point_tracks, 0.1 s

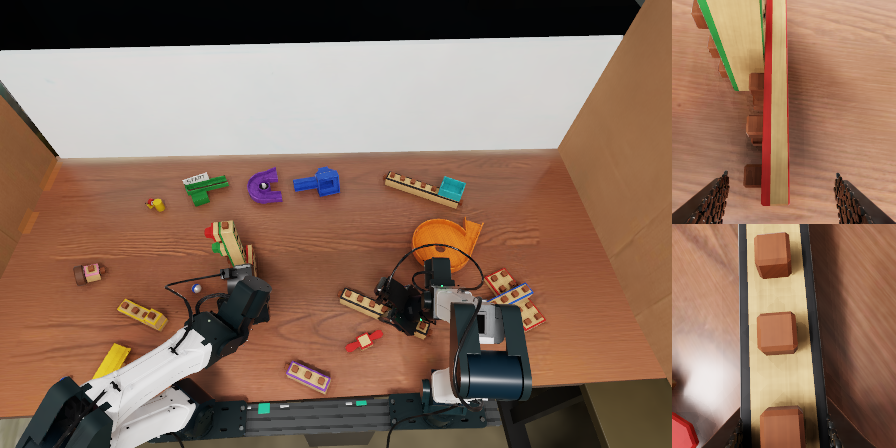R 121 219 995, -59 25 77, 42 -72 55, 32. L -199 169 942, -4 -18 98, 99 -12 2, 53. Camera 964, 0 -56 -83
0: (422.3, 309.0, 0.902)
1: (381.8, 322.4, 0.980)
2: (389.2, 304.7, 1.009)
10: (240.1, 318.2, 0.824)
11: (265.6, 294.9, 0.943)
12: (234.0, 298.9, 0.941)

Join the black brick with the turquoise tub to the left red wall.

0: (422.9, 310.4, 0.902)
1: (384.0, 316.8, 0.989)
2: (386.9, 309.8, 1.000)
10: (240.1, 314.0, 0.844)
11: (261.9, 290.8, 0.964)
12: (231.0, 295.1, 0.958)
